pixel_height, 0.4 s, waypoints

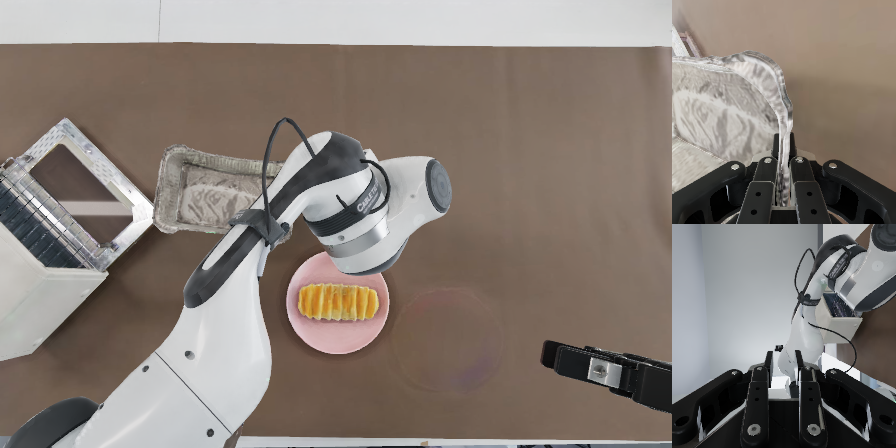R 181 354 -69, -97 9 24, 9 100 -2, 26. L -109 778 122, -68 73 4, 73 68 -1, 7. Camera 874, 0 99 11, 100 0 0

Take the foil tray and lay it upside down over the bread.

R565360520500500500499 L253205217507509560501
